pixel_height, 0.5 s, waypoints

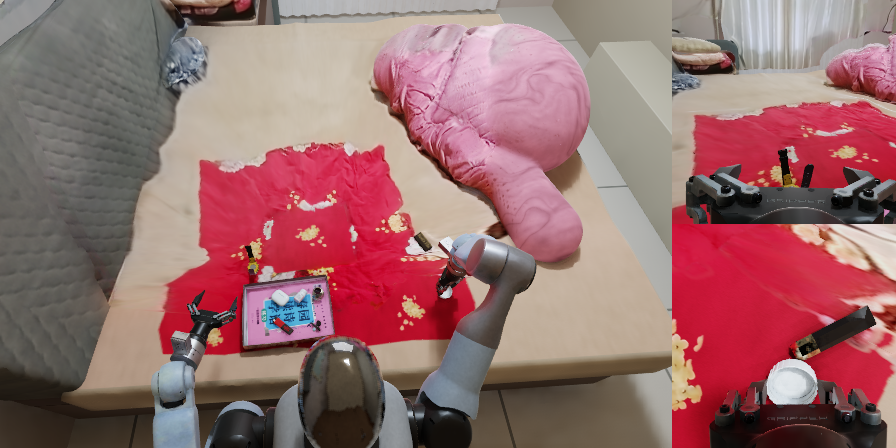R 394 1301 597, 0 100 0, 86 0 51, 50. L -352 1116 506, 18 28 94, 98 0 -19, 103. Camera 1322, 0 83 56, 100 0 0

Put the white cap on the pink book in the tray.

R437288060499476499458
